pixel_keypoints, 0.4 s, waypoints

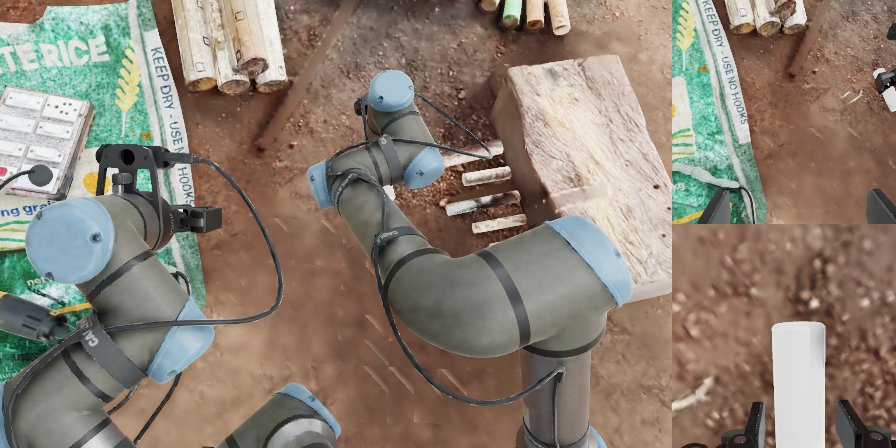R 97 -113 1304, 2 34 94, 98 -19 4, 50. L -221 -17 853, 8 -12 99, 100 4 -7, 87. Camera 1212, -2 -35 -94

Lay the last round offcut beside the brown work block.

R548387508538427508552423506 L310497500383484500304479500
